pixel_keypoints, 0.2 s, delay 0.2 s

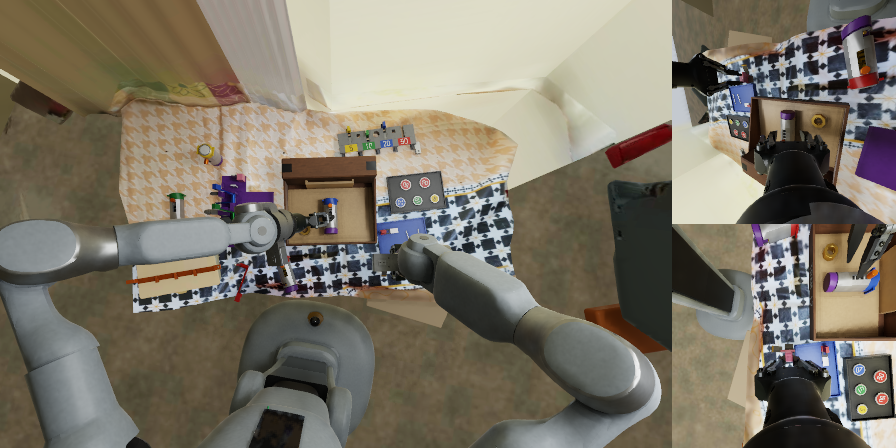R 154 108 1050, -7 11 99, -1 -99 11, 16. L -33 -16 1030, 49 -10 87, -87 8 49, 55. Camera 1082, 0 -11 -99

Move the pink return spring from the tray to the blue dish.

R565558509554563508554553507 L463498500478493498499490502
